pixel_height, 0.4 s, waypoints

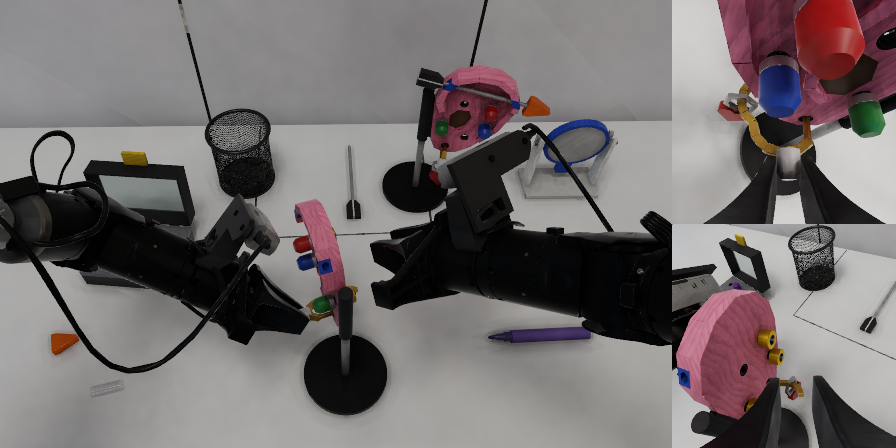R 47 441 322, -63 55 54, 74 22 63, 19. L -53 533 298, 80 59 -8, 27 -49 -83, 15. Camera 623, -1 78 62, 100 1 0

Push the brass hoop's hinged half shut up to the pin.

R386246130494475514489 L292316090500499500485
